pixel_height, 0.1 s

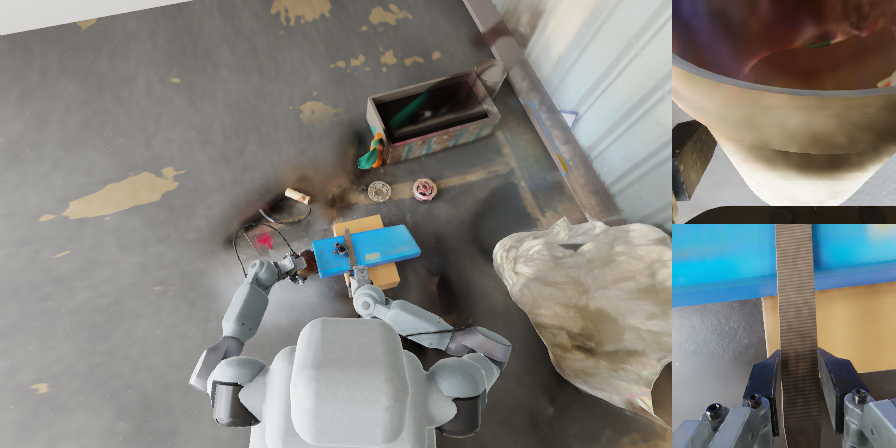R 65 1399 352, -7 91 42, 98 0 18, 24. L -154 1508 442, 37 87 34, 43 16 -89, 94. Camera 1561, -1 92 39, 100 1 0

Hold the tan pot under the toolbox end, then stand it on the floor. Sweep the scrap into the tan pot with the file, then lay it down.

R351283162499497499476 L302267053500500500459
